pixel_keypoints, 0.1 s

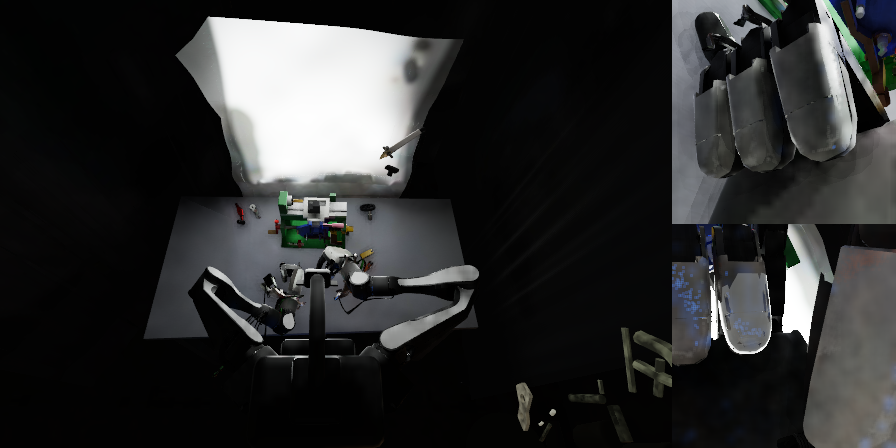R -62 178 1211, -90 32 30, -1 67 -74, 34, tips 39 104 69, 43 43 75, 26 76 4, 40 74 -8, 53 73 -26. L -237 191 1351, -62 3 79, 59 -64 49, 88, tips 30 -132 73, 32 -18 78, 20 -73 12, 33 -72 -2, 47 -71 -16. Camera 1301, 2 -51 -86

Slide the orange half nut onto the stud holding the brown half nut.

R517561498486572501487588509t500499500i500500500m500500500 L454578500449558502428592498t500500500i500500500
